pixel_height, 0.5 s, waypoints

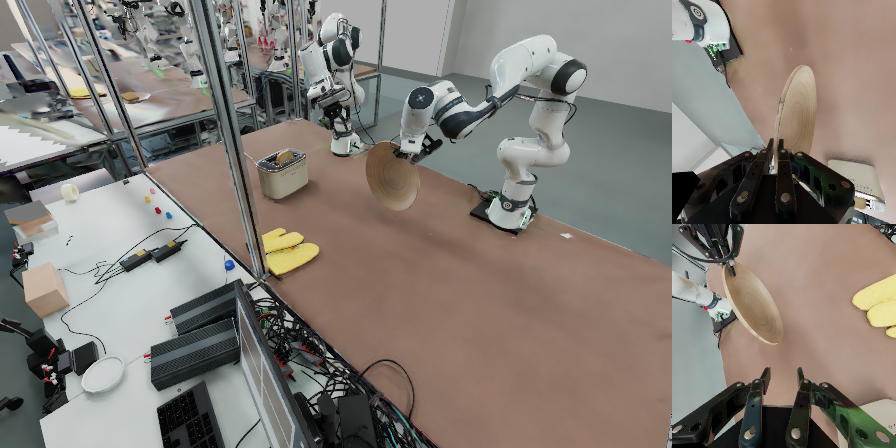R 22 539 1328, 38 91 -13, -88 32 -35, 42. L 269 558 1147, 9 79 61, -82 41 -40, 7. Camera 925, 0 61 79, 100 0 0

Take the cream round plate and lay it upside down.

R372129428482450476499 L406155367500500500493
